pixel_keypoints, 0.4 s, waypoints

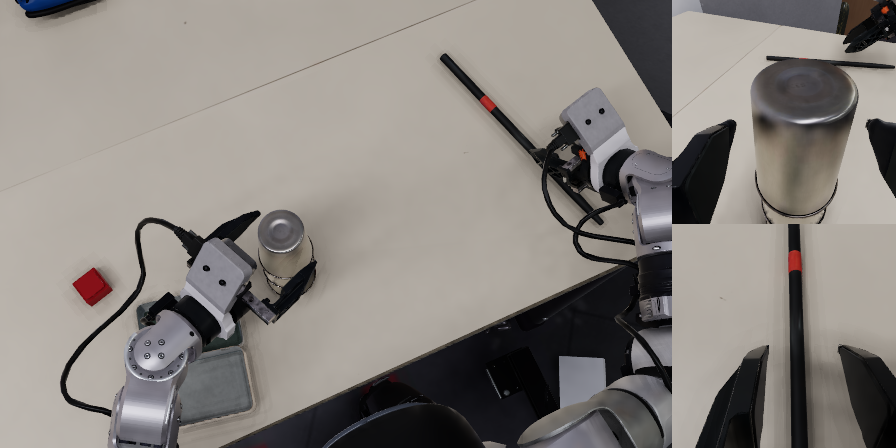R 258 -97 957, -48 -35 81, 78 -60 20, 40. L -59 21 817, 64 -61 47, 75 63 -21, 75. Camera 939, 0 -29 -96

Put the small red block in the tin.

R789425500696400501729360500 L317704469429609481368543479
